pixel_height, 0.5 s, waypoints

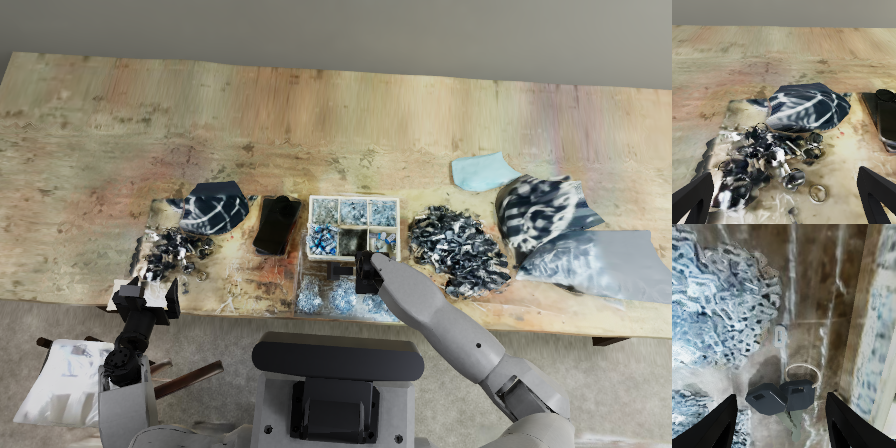R 87 1307 379, -4 99 16, 3 -16 99, 55. L -404 1157 321, 8 34 94, 100 -3 -7, 89. Camera 1331, 1 93 37, 100 -1 0

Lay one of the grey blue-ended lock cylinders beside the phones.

R373264088491500501499 L156283174500500500500
